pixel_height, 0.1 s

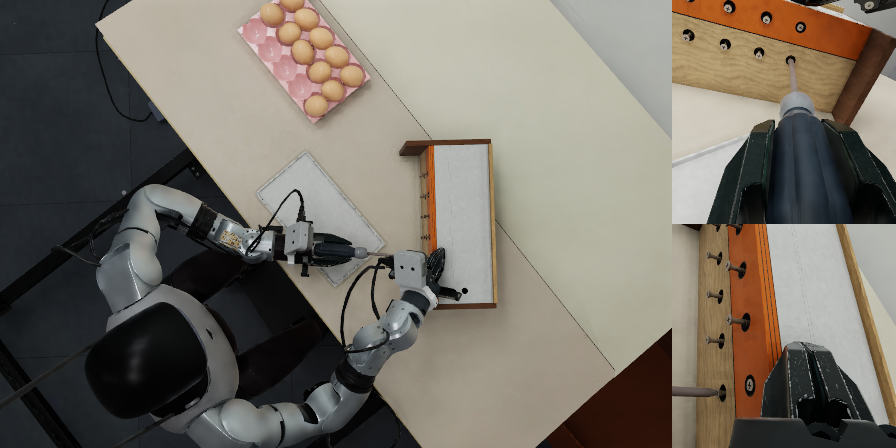R 183 1092 -10, 47 49 73, 81 -58 -13, 0. L 18 1148 -7, 100 4 -7, -5 -27 -96, 26. Camera 1221, 0 100 4, 100 0 0

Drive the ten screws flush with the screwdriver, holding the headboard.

R436256113496500506500 L346251072552502496474
